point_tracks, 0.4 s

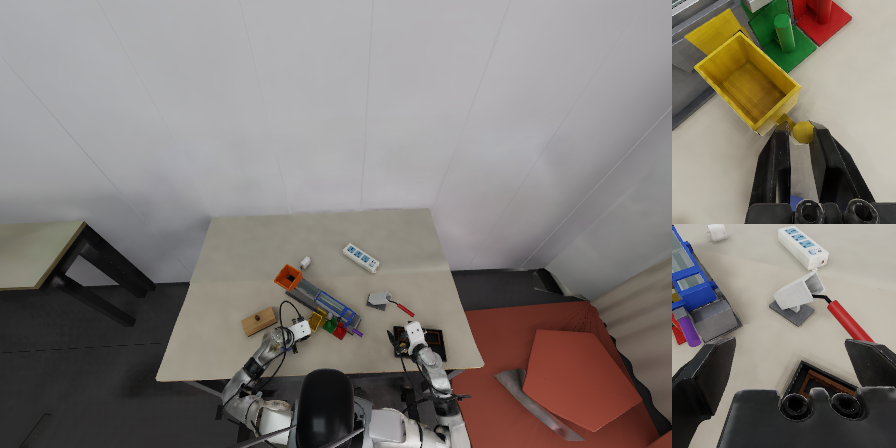R 222 366 942, -34 -30 89, 92 -32 24, 80. L -107 419 1021, 56 23 79, 33 82 -47, 13. Camera 1093, -3 -65 -76
0: (420.7, 353.5, 0.835)
1: (386.9, 334.4, 0.929)
2: (411.5, 322.6, 0.954)
10: (285.2, 337.7, 0.925)
11: (309.0, 338.7, 1.013)
12: (306.6, 329.9, 1.028)

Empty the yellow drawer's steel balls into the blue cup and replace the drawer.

10: (287.1, 335.6, 0.939)
11: (311.7, 336.9, 1.022)
12: (310.0, 331.9, 1.033)
